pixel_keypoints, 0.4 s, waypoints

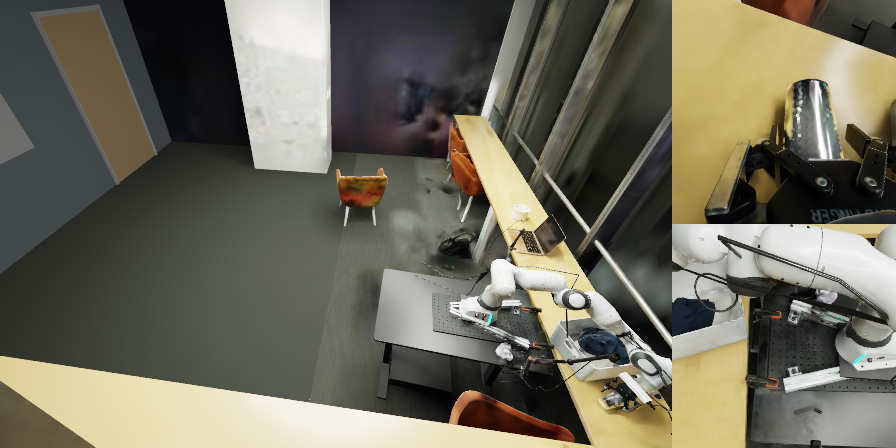R 1413 914 1627, -51 73 46, -25 -64 73, 85. Camera 1734, 0 -78 -63

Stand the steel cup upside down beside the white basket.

R794746495781780492763749494
